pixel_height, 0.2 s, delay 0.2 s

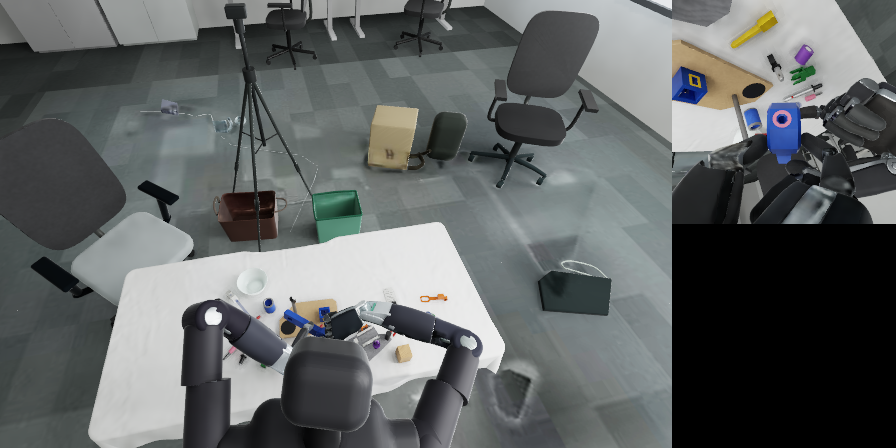R -35 981 371, -70 70 14, -50 -35 -79, 29, tips 17 16 127, 21 75 147, 6 38 86, -11 34 83, -29 33 81. L -78 994 378, 49 34 80, -14 94 -32, 47, tips -35 1 128, -36 77 145, -11 34 84, 6 36 82, 22 39 80. Camera 1186, 0 78 63, 100 0 0

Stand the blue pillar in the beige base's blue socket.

R326334205500500500471t500500500i500499500 L314331189500500500453t500510501i503491499
